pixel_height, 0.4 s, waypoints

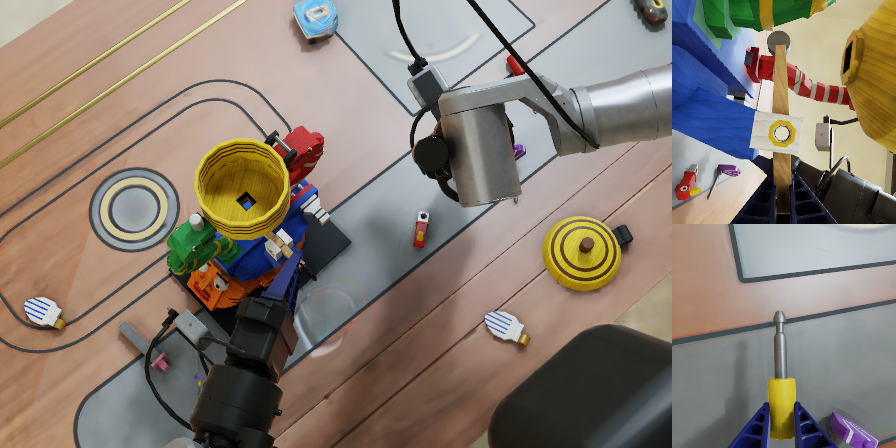R 169 1138 526, 2 89 46, 84 -27 47, 16. L -48 1070 343, 28 8 96, -12 -99 12, 10. Camera 1201, 0 94 34, 100 0 0

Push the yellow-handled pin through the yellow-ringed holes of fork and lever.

R434153087498449501484 L296259131500500500490
